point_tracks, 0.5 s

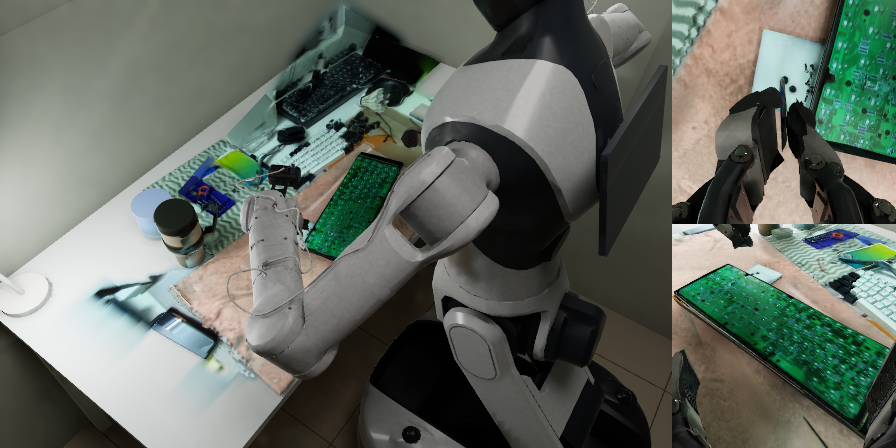R 178 -167 1423, -95 28 -10, -28 -74 62, 119. L -98 0 1348, 10 5 99, 99 9 -11, 3. Camera 1107, 0 -65 -76
0: (455.0, 142.4, 1.435)
1: (419.5, 175.1, 1.380)
2: (399.2, 137.2, 1.466)
10: (283.5, 221.3, 1.228)
11: (298.5, 224.3, 1.346)
12: (288.6, 223.4, 1.349)

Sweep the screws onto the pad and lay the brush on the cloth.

0: (455.0, 142.5, 1.435)
1: (419.6, 175.2, 1.380)
2: (399.1, 137.2, 1.466)
10: (270.3, 232.8, 1.219)
11: (290.3, 230.9, 1.334)
12: (282.0, 229.0, 1.338)
